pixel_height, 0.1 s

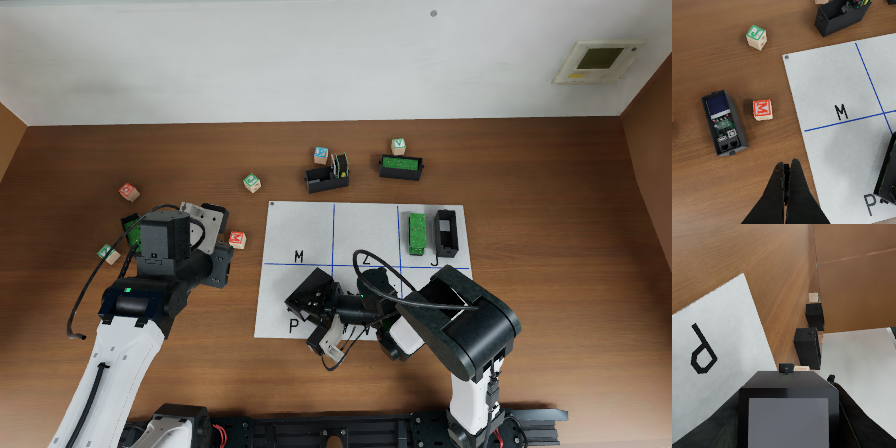R -70 841 241, -94 29 16, -25 -94 24, 40. L -206 705 306, 15 76 63, 97 0 -22, 0. Camera 899, 0 89 45, 100 0 0

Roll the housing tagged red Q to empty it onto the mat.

R300305056500500500487 L220249194500500501500
